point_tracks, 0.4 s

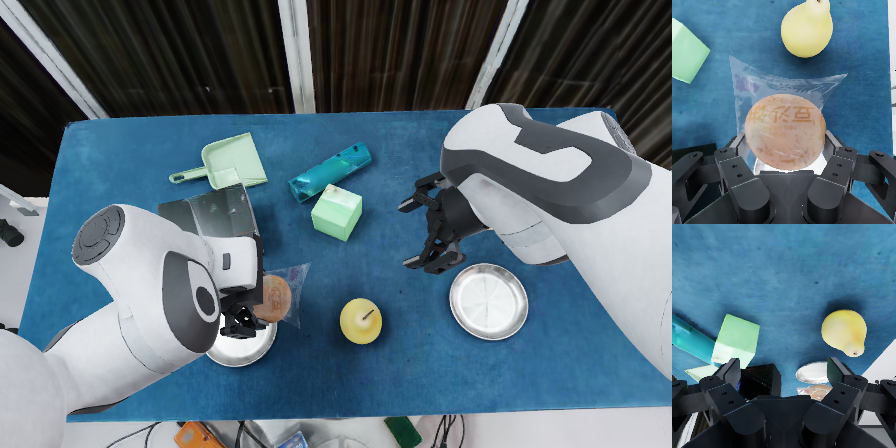R 112 18 747, -57 33 75, 3 92 -38, 85. L -121 121 763, 36 34 87, 7 92 -39, 70. Camera 851, -2 -38 -92
0: (466.5, 208.3, 0.657)
1: (404.2, 205.2, 0.767)
2: (410.2, 267.5, 0.728)
10: (217.3, 281.9, 0.659)
11: (260.9, 327.4, 0.746)
12: (260.3, 272.4, 0.780)

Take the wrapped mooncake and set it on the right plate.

0: (466.5, 208.4, 0.657)
1: (404.2, 205.2, 0.768)
2: (410.2, 267.6, 0.728)
10: (249.5, 264.2, 0.659)
11: (289.2, 311.7, 0.746)
12: (287.9, 257.3, 0.781)
